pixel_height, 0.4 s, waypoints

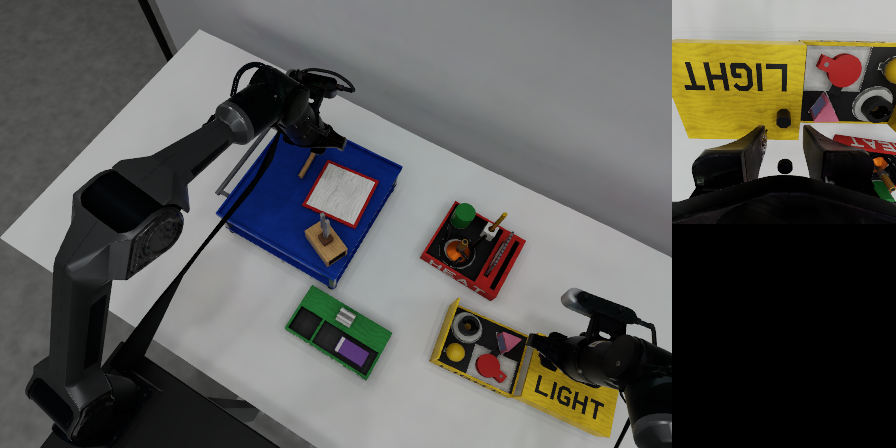R 359 716 77, 7 98 16, -91 0 40, 35. L -38 681 458, 16 94 29, -92 3 40, 27. Camera 835, 0 92 39, 100 0 0

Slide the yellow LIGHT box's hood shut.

R559357119500500500499 L312142140502499502499
